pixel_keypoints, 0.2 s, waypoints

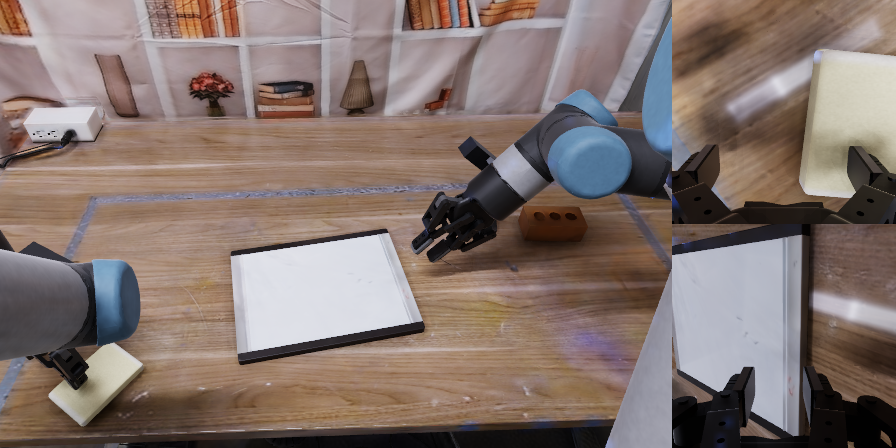R 147 36 772, -65 63 42, 73 37 58, 32. L -385 195 678, 0 71 70, 88 34 -34, 85. Camera 646, 0 -71 -71

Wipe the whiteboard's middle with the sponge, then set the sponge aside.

R653460500584527502602542498 L207644495270744495218693496
